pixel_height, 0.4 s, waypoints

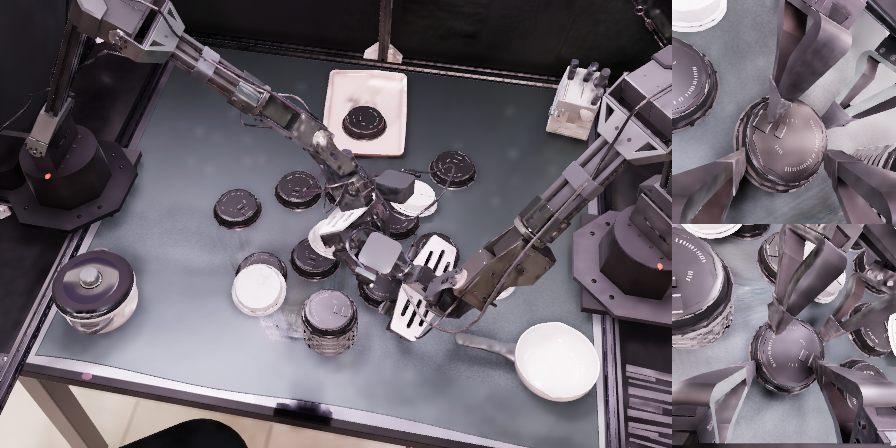R 85 947 594, -40 78 49, 44 -30 85, 54. L 61 942 630, 39 77 -50, -43 -33 -84, 54. Camera 982, 0 80 60, 100 0 0

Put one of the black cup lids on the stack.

R378265120500503500500 L357249129500501499500
